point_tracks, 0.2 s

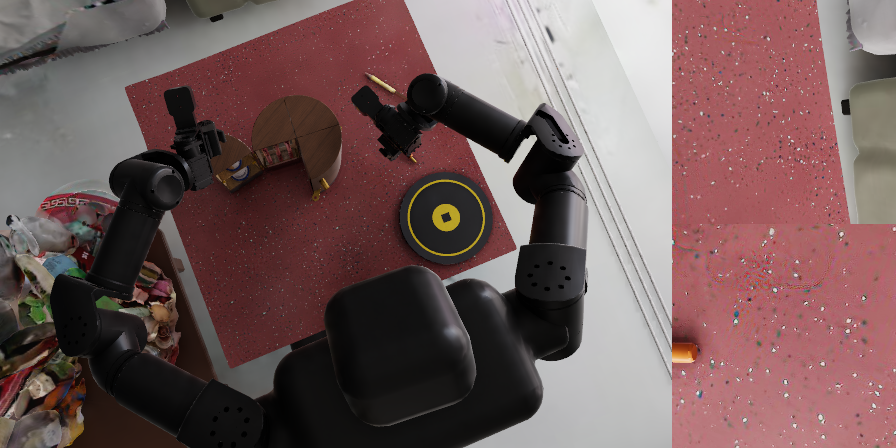R 155 -187 1300, 13 5 99, 72 -69 -6, 31. L -288 -214 1180, -10 -43 90, 98 -19 2, 0. Camera 1349, 0 -13 -99
0: (399.1, 137.1, 1.181)
1: (392.0, 154.7, 1.302)
2: (407.3, 140.1, 1.298)
10: (199.0, 143.7, 1.072)
11: (210.3, 126.7, 1.180)
12: (201.4, 128.4, 1.180)

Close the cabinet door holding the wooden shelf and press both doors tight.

0: (399.5, 132.4, 1.199)
1: (396.4, 153.0, 1.317)
2: (412.0, 138.4, 1.313)
10: (194.3, 159.7, 1.069)
11: (206.1, 142.2, 1.177)
12: (197.2, 144.0, 1.177)
